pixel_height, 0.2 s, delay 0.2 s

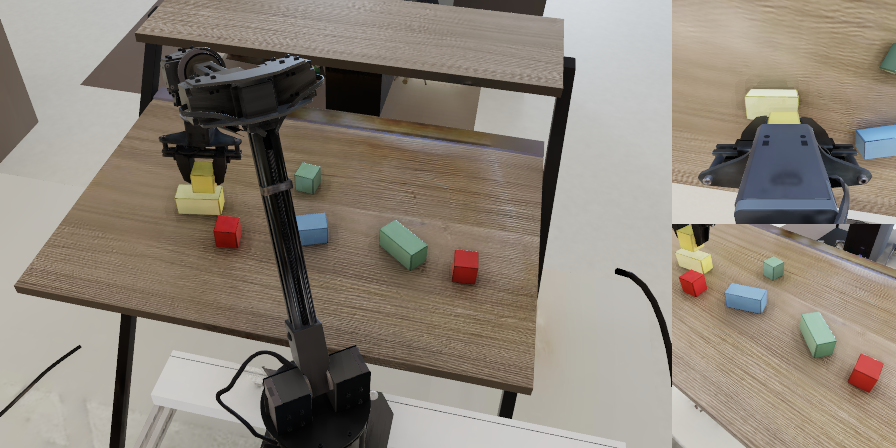R -171 577 681, -2 100 1, 100 2 -4, 29. Camera 646, 0 70 71, 100 0 0

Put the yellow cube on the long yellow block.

R194169067501501499490
